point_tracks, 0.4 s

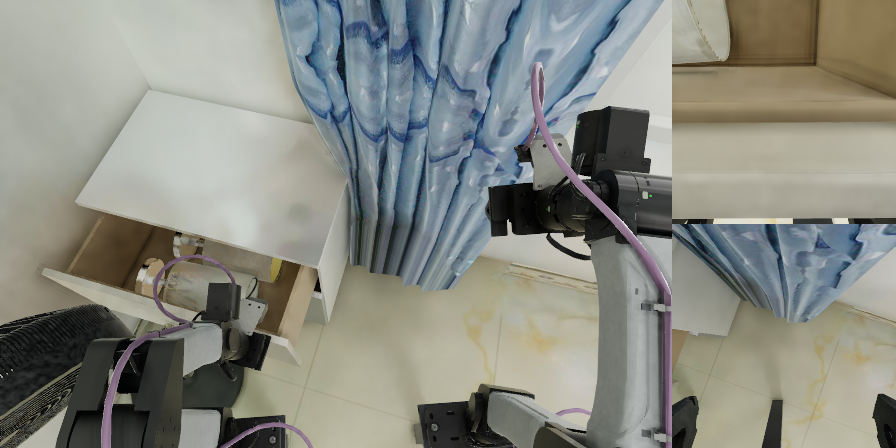R 278 -24 618, -2 -3 100, 100 -8 2, 90. L -190 262 882, 7 33 94, 96 24 -15, 65. Camera 1143, -2 -45 -89
0: (568.6, 207.2, 0.498)
1: (485.6, 211.1, 0.617)
2: (558.3, 205.4, 0.619)
10: (229.6, 343.6, 0.769)
11: (265.6, 352.5, 0.876)
12: (228.7, 341.2, 0.888)

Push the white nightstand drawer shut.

0: (568.6, 207.2, 0.498)
1: (485.6, 211.0, 0.617)
2: (558.3, 205.3, 0.619)
10: (239.2, 314.2, 0.793)
11: (277.9, 308.7, 0.906)
12: (242.1, 298.2, 0.918)
